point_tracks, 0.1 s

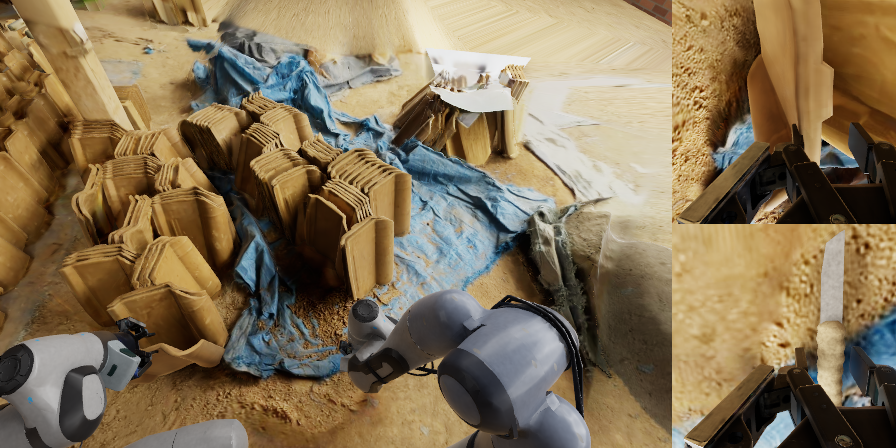R 80 443 1069, 1 66 75, -100 -6 7, 39. L -466 303 806, 4 25 97, -32 -91 25, 40. Camera 1113, -1 -66 -75
0: (361.6, 343.2, 0.978)
1: (368.9, 357.6, 1.067)
2: (351.0, 355.9, 1.071)
10: (117.4, 350.4, 0.690)
11: (148.7, 332.2, 0.814)
12: (153.0, 356.4, 0.799)

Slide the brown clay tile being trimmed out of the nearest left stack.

0: (361.6, 343.2, 0.978)
1: (368.9, 357.6, 1.067)
2: (350.9, 355.9, 1.071)
10: (117.3, 336.2, 0.707)
11: (150.6, 329.0, 0.827)
12: (153.2, 349.2, 0.807)
